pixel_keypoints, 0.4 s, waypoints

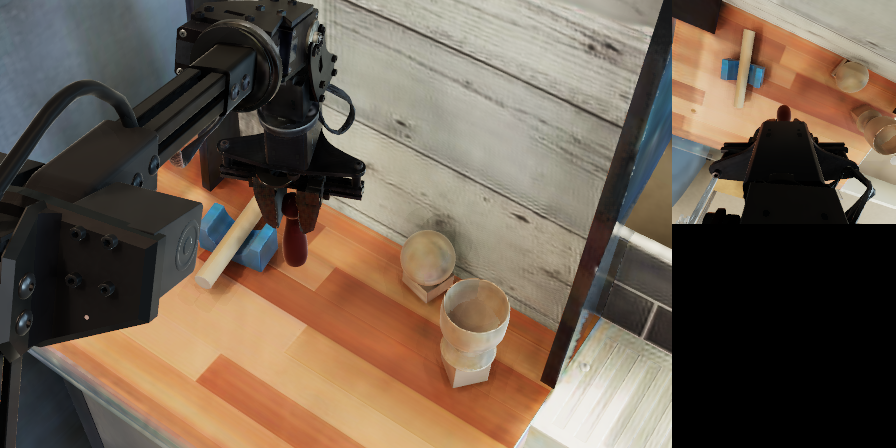R -30 -12 717, 0 62 78, 98 17 -14, 17. Camera 672, 0 -63 -78

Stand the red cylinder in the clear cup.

R623289396584481411628502407
